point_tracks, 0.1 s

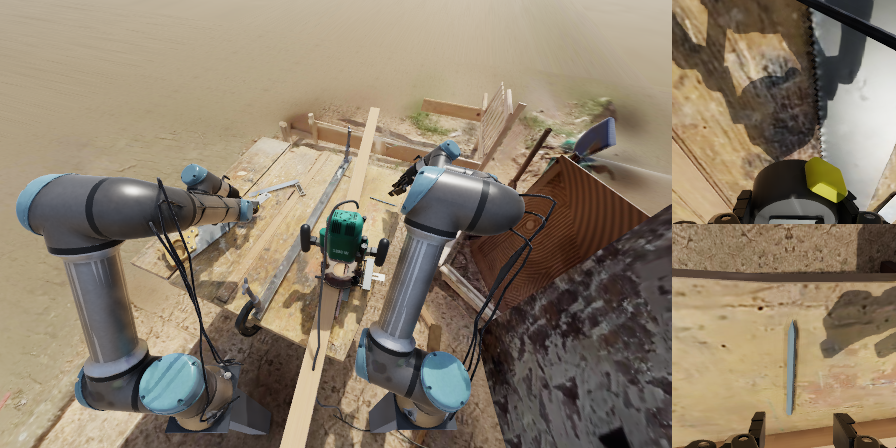R 251 -150 1214, -51 37 78, -42 68 -60, 51. L -365 -71 1172, 33 29 90, -73 -53 44, 61. Camera 923, 2 -64 -77
0: (412.9, 176.3, 1.121)
1: (395.4, 185.3, 1.236)
2: (390.6, 195.0, 1.193)
10: (231.2, 196.6, 1.065)
11: (244.6, 202.5, 1.190)
12: (255.9, 212.1, 1.155)

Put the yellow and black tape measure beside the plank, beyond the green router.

0: (410.7, 173.9, 1.117)
1: (393.7, 181.6, 1.241)
2: (386.6, 195.4, 1.172)
10: (234.7, 194.6, 1.058)
11: (251.0, 202.9, 1.175)
12: (257.4, 206.7, 1.157)
